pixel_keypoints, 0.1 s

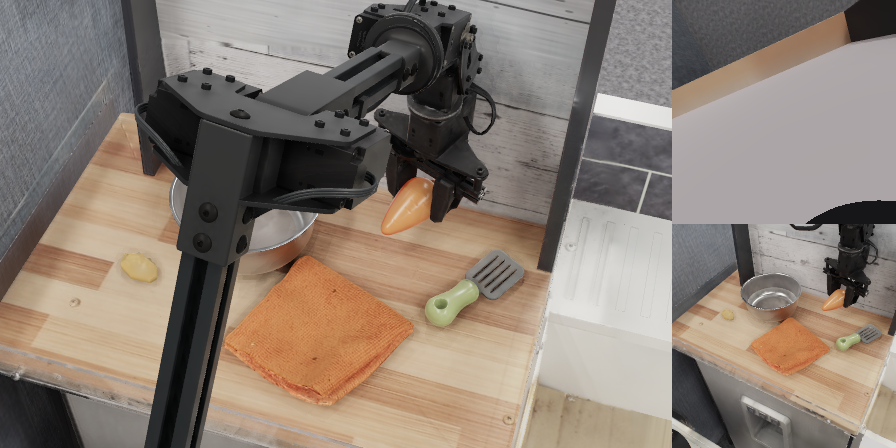R 67 -25 854, 0 65 76, 76 49 -42, 30. Camera 684, 0 -65 -76

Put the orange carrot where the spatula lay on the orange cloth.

R597312517568466511605500517
